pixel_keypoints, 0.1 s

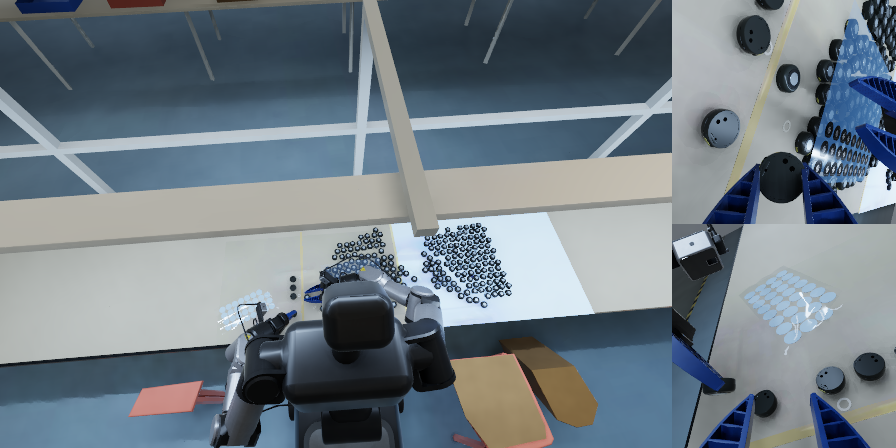R -124 316 1356, -94 28 21, 0 -60 80, 36. L -183 390 1330, 57 -19 80, 48 -71 -52, 25. Camera 1420, -1 -49 -87

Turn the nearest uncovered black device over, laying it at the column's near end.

R496594503472616506472597511 L438659501460637507456642501
